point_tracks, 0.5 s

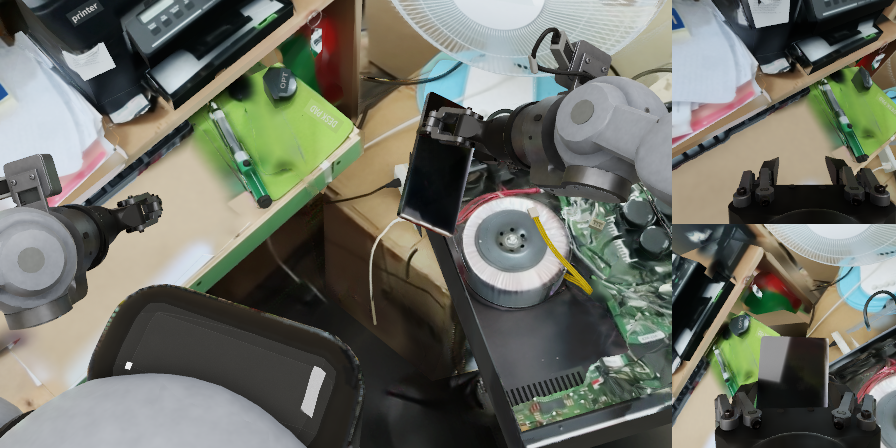R 133 -98 1002, -36 -6 93, 88 32 36, 77. L -244 -20 1036, 14 -18 97, 95 -26 -18, 53. Camera 1042, 0 -46 -89
0: (501.4, 138.6, 0.890)
1: (412.8, 127.9, 0.984)
2: (479.7, 156.2, 1.019)
10: (98.7, 226.0, 0.920)
11: (165.5, 200.1, 1.030)
12: (112.5, 215.5, 1.043)

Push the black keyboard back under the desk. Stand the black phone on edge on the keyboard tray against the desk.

0: (471.9, 147.9, 0.905)
1: (388.8, 111.9, 0.986)
2: (435.1, 150.1, 1.030)
10: (116.5, 214.0, 0.890)
11: (200.3, 192.1, 0.986)
12: (154.3, 193.4, 1.011)
